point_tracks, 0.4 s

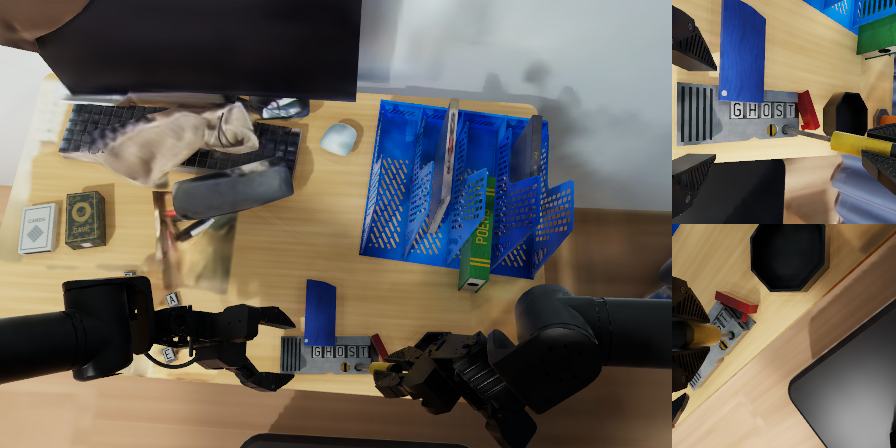R 82 227 923, -38 16 91, -65 65 -39, 22. L -80 216 1012, 64 26 72, 0 94 -33, 77. Camera 1071, 0 -34 -94
0: (429.0, 375.8, 0.814)
1: (397.0, 360.4, 0.932)
2: (380.2, 380.7, 0.915)
10: (234.6, 343.4, 0.926)
11: (288.0, 381.0, 0.996)
12: (289.7, 322.9, 1.029)

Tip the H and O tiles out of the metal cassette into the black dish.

0: (429.2, 376.5, 0.816)
1: (393.0, 366.4, 0.929)
2: (385.1, 376.1, 0.921)
10: (238.1, 347.5, 0.951)
11: (290.0, 383.7, 1.021)
12: (291.3, 326.6, 1.054)
